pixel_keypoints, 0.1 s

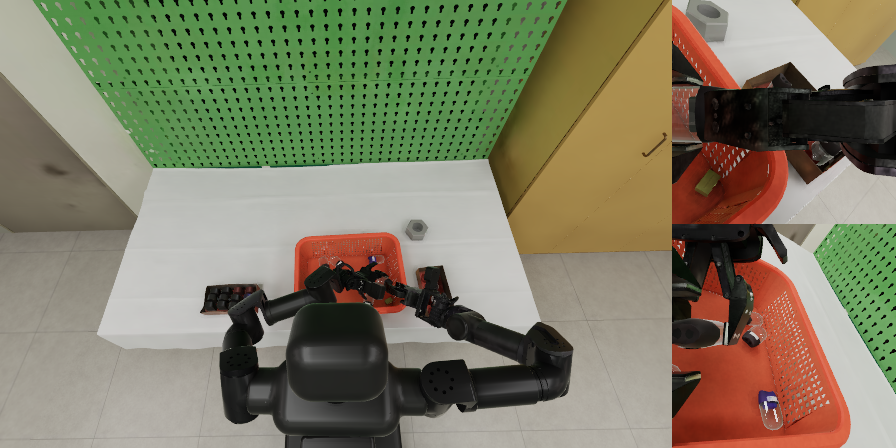R 207 230 1274, -61 -24 75, 76 11 65, 54. L 178 220 1307, 73 17 67, -28 96 7, 40. Camera 1403, -2 -53 -85

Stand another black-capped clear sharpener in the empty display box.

R580612503547592500562592506 L525583500546590499547582501
